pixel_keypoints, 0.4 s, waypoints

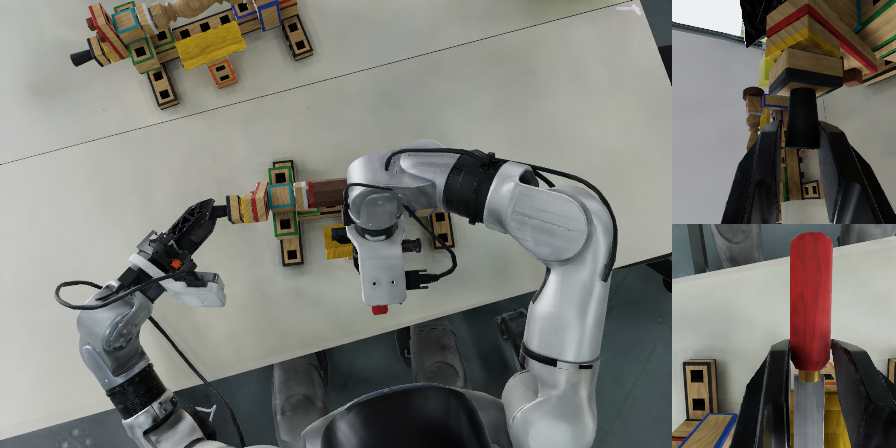R 51 59 722, 4 56 83, -100 10 -2, 20. L -156 -14 705, 57 -73 39, 4 50 87, 18. Camera 834, 0 -17 -99

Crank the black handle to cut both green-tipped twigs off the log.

R553486498556565498541568498 L311593500378490489375478511
